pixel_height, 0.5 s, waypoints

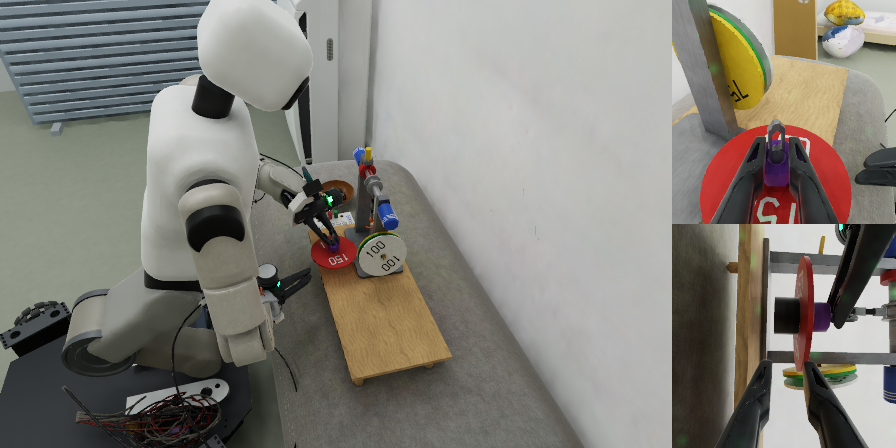R -63 736 672, 72 -1 69, -1 -100 -1, 16. L -8 685 733, 57 21 -80, -81 1 -58, 9. Camera 827, 0 66 75, 100 0 0

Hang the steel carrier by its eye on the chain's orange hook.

R306276091500500500501 L344230144506466499491
